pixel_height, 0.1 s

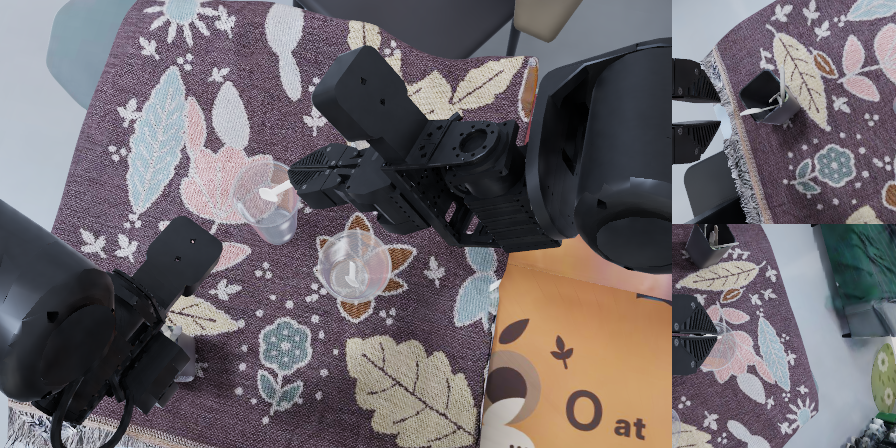R -30 601 203, -59 77 25, 50 10 86, 1. L -198 670 11, -21 97 -10, 80 11 -59, 17. Camera 923, 0 97 25, 100 0 0

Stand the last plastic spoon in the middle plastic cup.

R300173323502499495499 L142379248500501503501
